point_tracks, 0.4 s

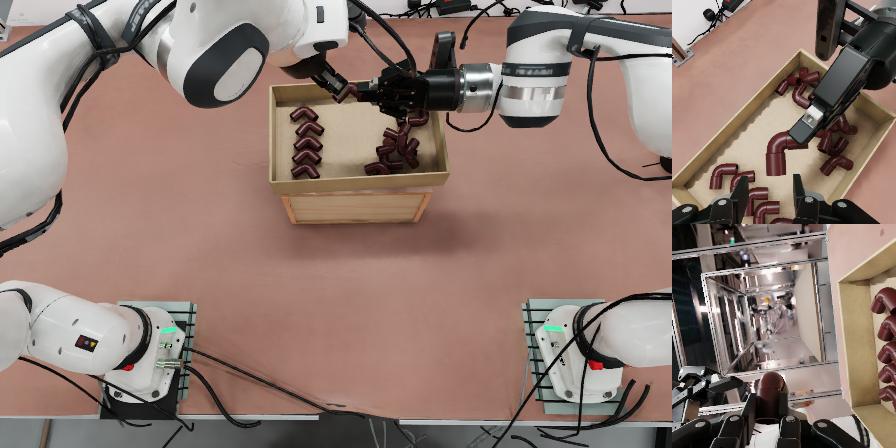R 52 -248 759, -100 1 4, 5 45 89, 22. L -12 -249 708, 31 2 95, 70 67 -24, 41. Camera 1047, -2 -32 -95
0: (427.9, 90.7, 0.754)
1: (364.0, 84.0, 0.740)
2: (363.6, 100.7, 0.778)
10: (302.6, 53.8, 0.594)
11: (341.1, 92.9, 0.700)
12: (317.1, 72.7, 0.715)

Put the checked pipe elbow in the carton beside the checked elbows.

0: (427.6, 90.0, 0.754)
1: (363.7, 90.3, 0.748)
2: (363.3, 92.7, 0.768)
10: (302.5, 53.7, 0.594)
11: (341.1, 92.9, 0.700)
12: (317.1, 72.7, 0.715)
